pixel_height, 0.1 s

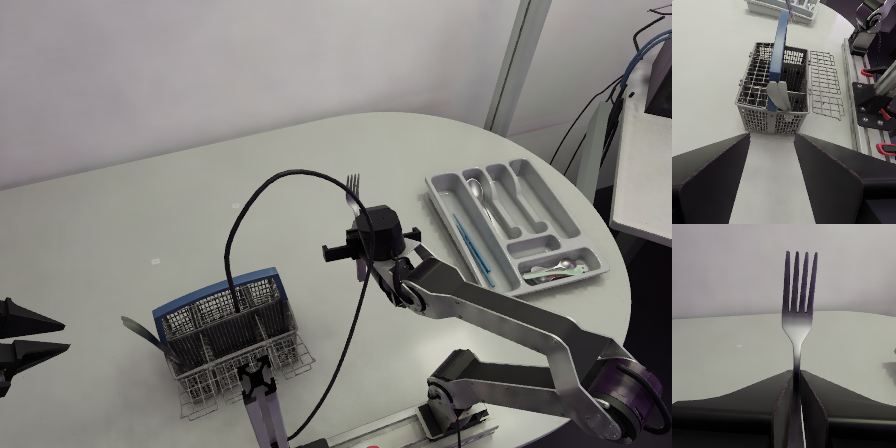R 39 645 569, -26 40 88, 96 2 27, 6. L -395 619 332, 62 69 38, 53 -1 -85, 39. Camera 867, 0 75 66, 100 0 0

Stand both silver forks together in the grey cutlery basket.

R342232233509495506494 L058338247500500500501
